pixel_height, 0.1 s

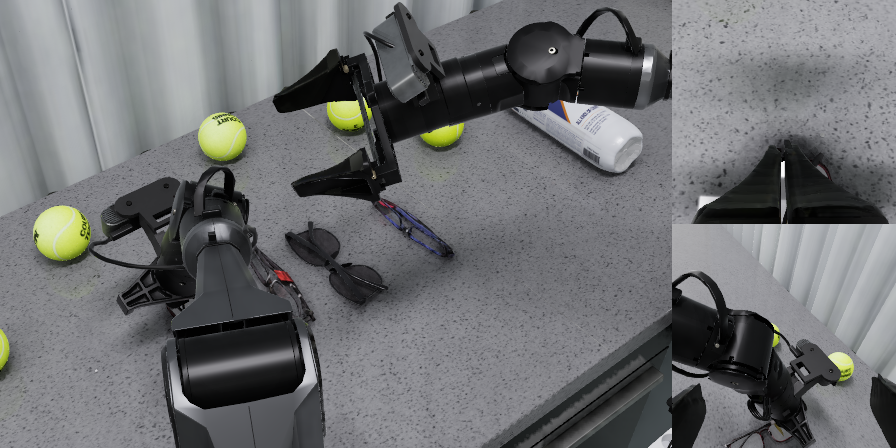R -33 457 624, -95 31 -10, -17 -22 96, 100. L -192 702 663, -34 86 37, 76 2 65, 2. Camera 724, 0 67 74, 100 0 0

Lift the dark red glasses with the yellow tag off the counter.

R300141267500500500500 L167286034503499500498
